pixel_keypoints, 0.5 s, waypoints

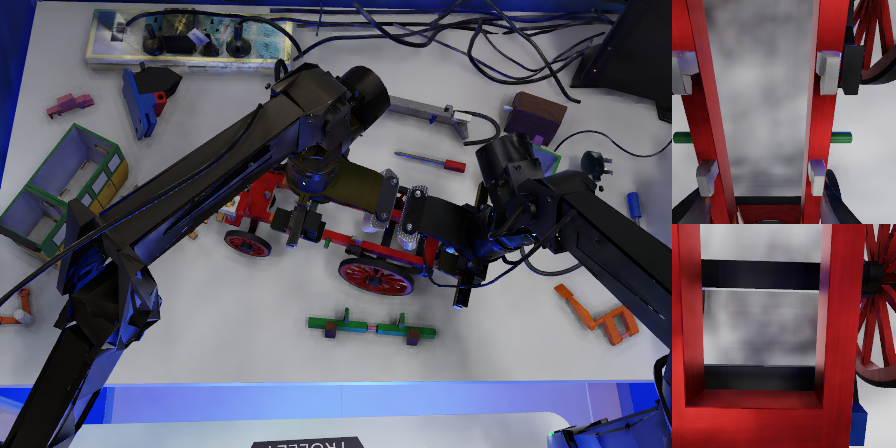R 139 44 867, -40 28 87, 27 -88 40, 22. L -35 -22 842, -7 39 92, -28 88 -39, 64. Camera 856, 6 -38 -92

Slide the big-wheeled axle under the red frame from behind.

R657507490604557498608537488 L477410500470498510479454491
